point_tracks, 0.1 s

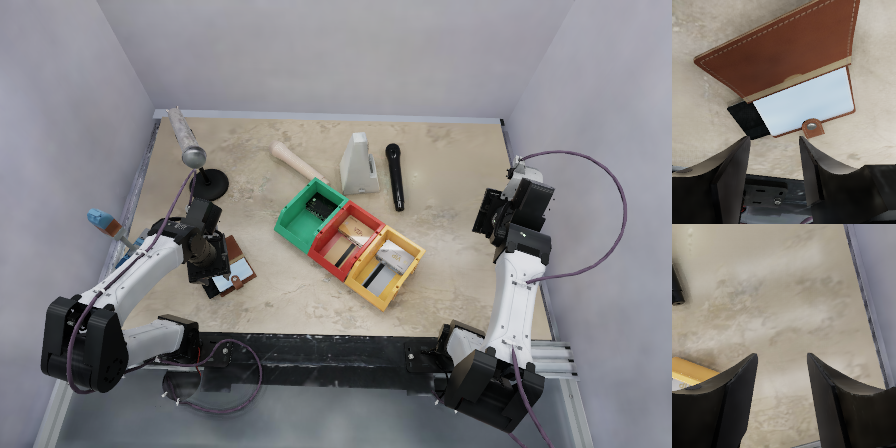R 359 -3 875, 20 -29 94, 96 25 -13, 49. L -300 131 952, -5 29 96, 97 -20 10, 45. Camera 950, 1 -48 -88
0: (503.0, 240.0, 0.762)
1: (476.9, 219.0, 0.879)
2: (507.3, 226.6, 0.870)
10: (202.1, 267.9, 0.837)
11: (229.1, 273.6, 0.955)
12: (202.9, 279.1, 0.948)

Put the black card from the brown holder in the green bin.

0: (502.9, 240.0, 0.762)
1: (477.1, 219.1, 0.879)
2: (506.9, 226.6, 0.870)
10: (188.8, 275.7, 0.833)
11: (227.4, 277.7, 0.946)
12: (198.6, 273.5, 0.956)
